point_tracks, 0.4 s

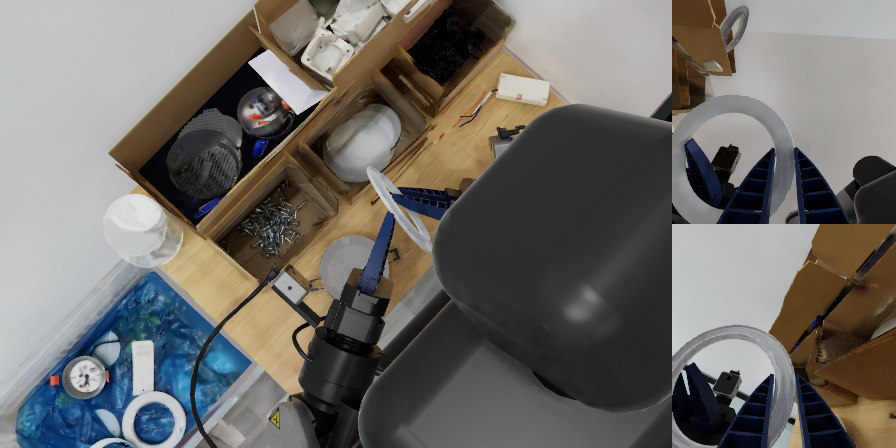R 85 -34 1107, -98 -18 -9, -2 -36 93, 21. L 65 -1 1000, 32 -93 -18, -16 13 -98, 18. Camera 1226, 0 -15 -99
0: (488.1, 215.1, 1.118)
1: (401.9, 203.5, 1.088)
2: (399.0, 193.2, 1.126)
10: (358.7, 315.7, 1.022)
11: (389.5, 225.8, 0.981)
12: (392.6, 221.5, 1.019)

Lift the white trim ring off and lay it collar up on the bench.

0: (488.4, 214.6, 1.119)
1: (401.5, 200.4, 1.098)
2: (400.1, 195.4, 1.117)
10: (358.7, 315.6, 1.022)
11: (388.6, 227.1, 0.971)
12: (393.5, 220.2, 1.030)
